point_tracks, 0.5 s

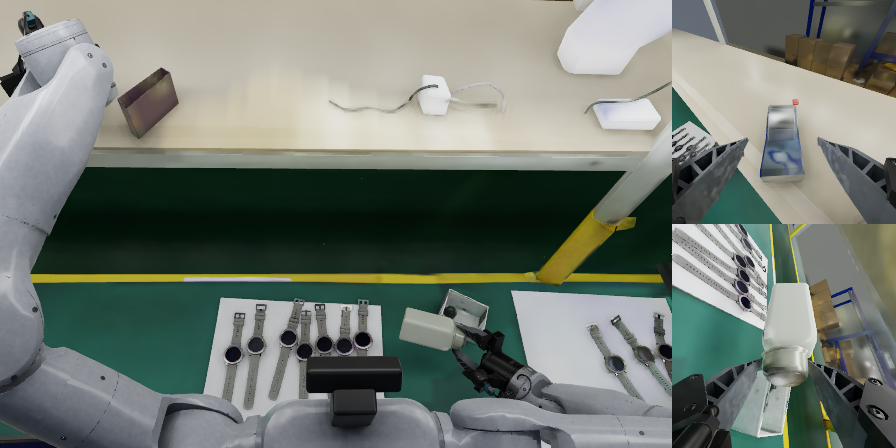R 265 250 1062, -58 -41 71, 14 -90 -41, 52. L -455 -238 779, -58 -22 79, 75 -53 40, 82. Camera 1165, 5 -56 -83
0: (503.0, 373.4, 0.977)
1: (453.8, 352.2, 1.076)
2: (461.8, 325.4, 1.047)
10: (61.1, 73.7, 0.685)
11: (81.5, 62.3, 0.800)
12: (18.9, 88.6, 0.759)

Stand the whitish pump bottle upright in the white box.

0: (525.7, 338.3, 0.971)
1: (473.2, 317.4, 1.059)
2: (471.1, 309.4, 1.038)
10: (61.1, 73.4, 0.685)
11: (81.7, 62.2, 0.800)
12: (18.8, 88.6, 0.759)
